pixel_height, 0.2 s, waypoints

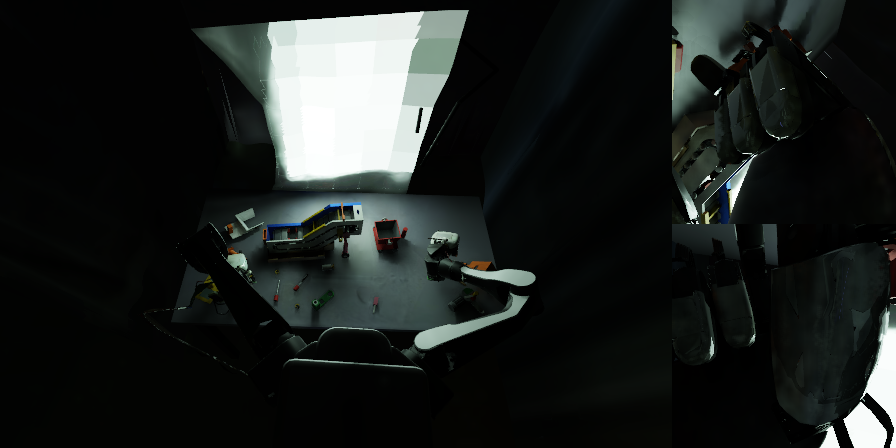R 397 1164 595, -13 98 12, -59 2 -81, 26, tips 30 97 73, 32 45 78, 27 73 8, 43 70 -3, 56 69 -17. L -316 1192 521, 29 93 21, -48 -4 87, 22, tips 27 -93 79, 28 -45 81, 22 -72 16, 38 -71 6, 54 -70 -5. Camera 1221, 1 84 54, 100 -2 0

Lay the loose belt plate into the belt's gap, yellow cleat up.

R437258057500500501506t500499500i500501500 L245279017499500500505t500501500i500499500r500500500
